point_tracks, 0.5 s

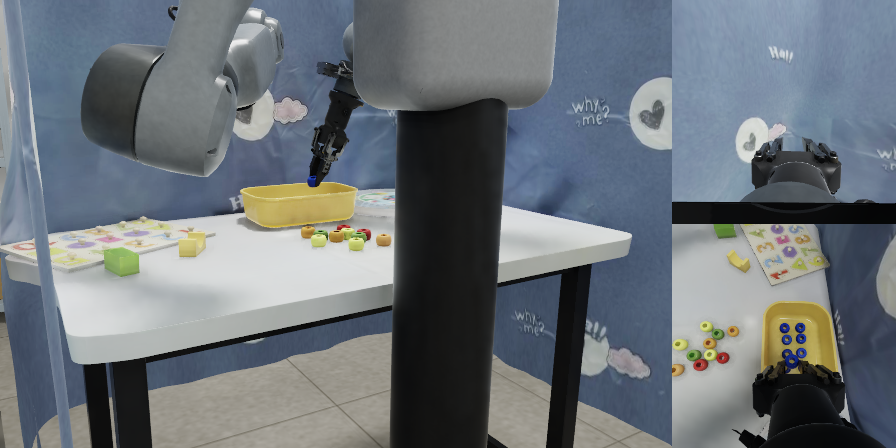R -45 -94 1247, -35 93 14, -48 -30 82, 27. L -375 -248 942, -90 -2 44, 43 -20 88, 39. Camera 268, 0 -98 -22
0: (334.2, 127.0, 1.231)
1: (320.0, 182.8, 1.228)
2: (310.1, 177.6, 1.267)
10: (161.8, 63.4, 0.889)
11: (118.8, 71.8, 0.968)
12: (90.2, 70.6, 0.915)

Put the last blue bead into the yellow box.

0: (347.7, 138.1, 1.290)
1: (333.1, 190.5, 1.299)
2: (327.3, 187.2, 1.322)
10: (161.6, 63.2, 0.889)
11: (118.7, 71.7, 0.968)
12: (90.0, 70.4, 0.915)
